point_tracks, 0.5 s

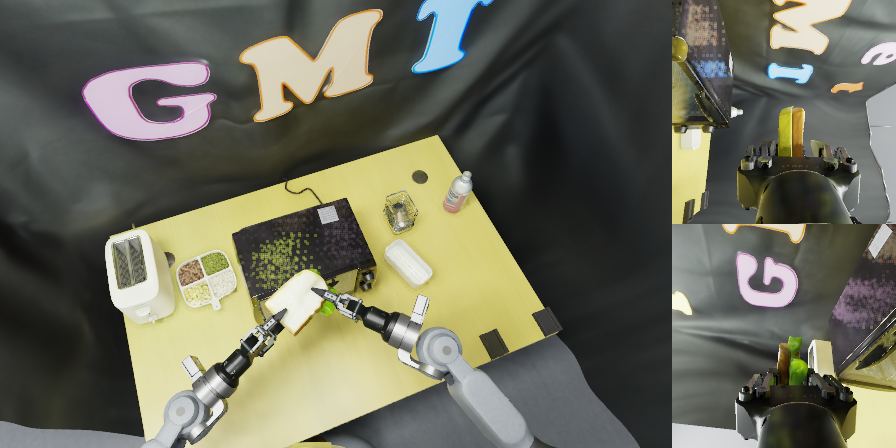R -42 154 1030, -89 -38 25, 11 35 93, 34. L -112 202 1018, 69 -70 18, -11 -35 -93, 55. Camera 1338, 2 -47 -88
0: (365.3, 314.4, 1.000)
1: (315.5, 289.1, 1.005)
2: (319.0, 294.2, 1.054)
10: (246.9, 354.0, 0.996)
11: (282.2, 311.0, 0.983)
12: (289.4, 316.6, 1.053)

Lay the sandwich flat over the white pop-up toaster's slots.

0: (365.2, 314.4, 0.999)
1: (316.6, 290.8, 1.020)
2: (317.9, 292.6, 1.038)
10: (247.0, 353.8, 0.997)
11: (285.0, 312.9, 1.010)
12: (286.8, 314.5, 1.029)
